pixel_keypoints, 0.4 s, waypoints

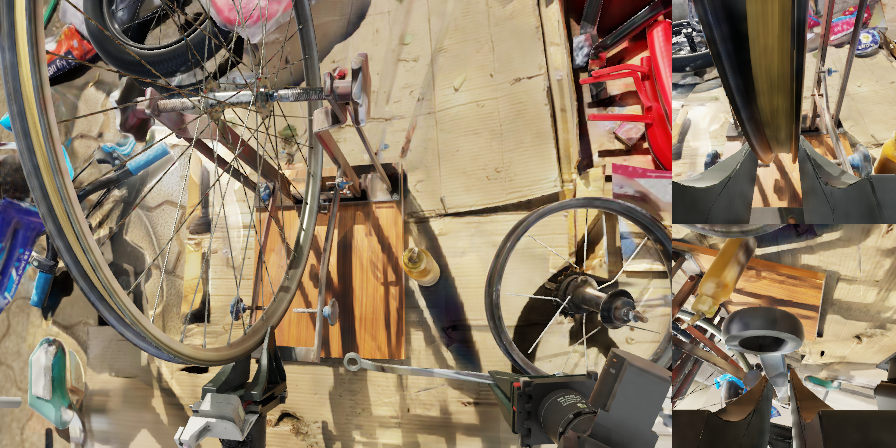R 213 202 682, -7 -13 99, 2 99 14, 12. L -108 153 731, 2 -100 8, 97 0 -25, 29. Camera 958, -28 -21 -94

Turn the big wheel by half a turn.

R714746452667645449668666453 L414809476433675477402672476
